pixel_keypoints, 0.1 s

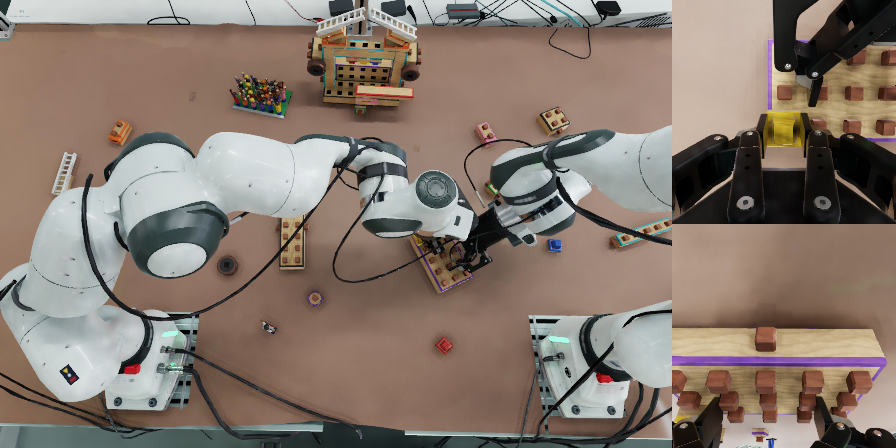R 271 80 1024, -63 50 59, 42 86 -28, 78. L 221 29 1023, 15 25 96, 43 85 -29, 31. Camera 1044, -1 -33 -95

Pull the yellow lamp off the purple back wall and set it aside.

R644517511600538505611567515 L590498496589522501585511492
